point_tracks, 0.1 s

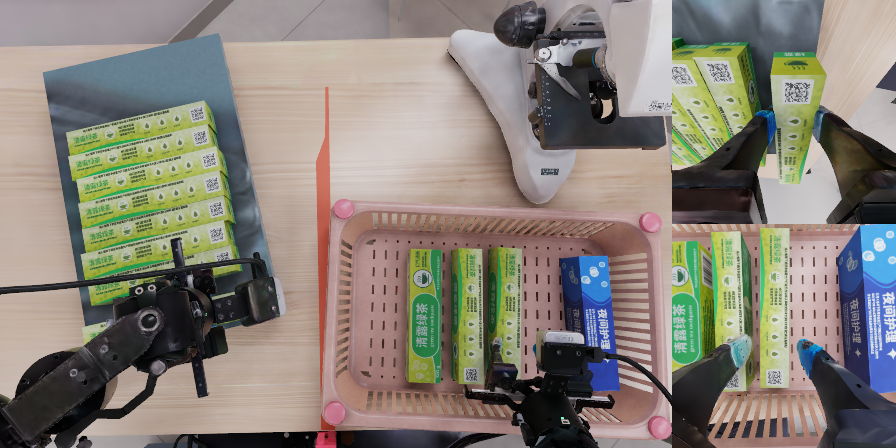R 238 161 618, 4 -44 90, 100 6 -1, 46. L -160 108 573, -7 15 99, 23 97 -13, 27. Camera 714, 0 -13 -99
0: (552.1, 422.3, 0.510)
1: (492.8, 345.7, 0.618)
2: (543.2, 348.8, 0.617)
10: (179.1, 318.4, 0.454)
11: (208.3, 332.6, 0.570)
12: (200.9, 294.2, 0.576)

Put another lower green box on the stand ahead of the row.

0: (540.2, 416.9, 0.536)
1: (485.3, 345.0, 0.644)
2: (532.8, 348.1, 0.644)
10: (187.1, 317.0, 0.473)
11: (211.7, 321.0, 0.589)
12: (208.6, 305.2, 0.592)
